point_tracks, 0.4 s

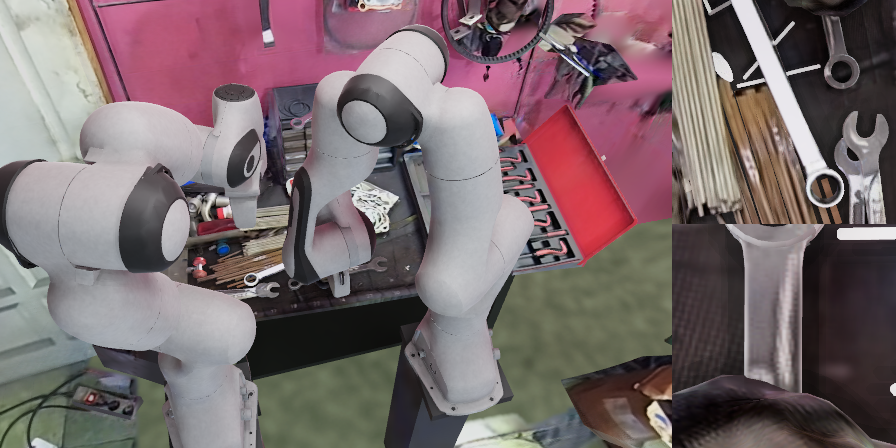R -15 107 1403, -1 64 77, -28 -74 61, 76. L -177 -39 1259, -2 66 75, 7 75 -65, 51. Camera 1202, 0 -61 -79
0: (329.4, 238.4, 1.310)
1: (335.5, 288.1, 1.373)
2: (323.8, 254.9, 1.432)
10: (243.6, 161.9, 1.168)
11: (248.6, 217.8, 1.236)
12: (249.6, 192.5, 1.282)

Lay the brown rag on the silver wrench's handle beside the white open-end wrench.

0: (331.3, 215.8, 1.272)
1: (337.5, 268.4, 1.334)
2: (325.0, 234.5, 1.394)
10: (243.6, 161.9, 1.168)
11: (248.6, 218.0, 1.235)
12: (249.6, 192.2, 1.282)
